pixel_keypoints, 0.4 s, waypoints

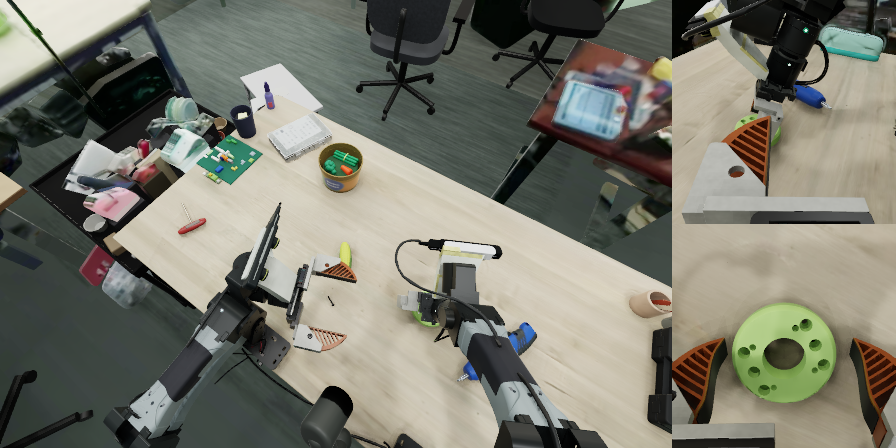R 243 207 781, 5 16 99, 99 11 -7, 108. L 18 168 632, 98 20 -6, -20 84 -51, 108. Camera 807, 0 -49 -87

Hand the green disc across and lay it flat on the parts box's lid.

R608634508570622506620632507 L452604500
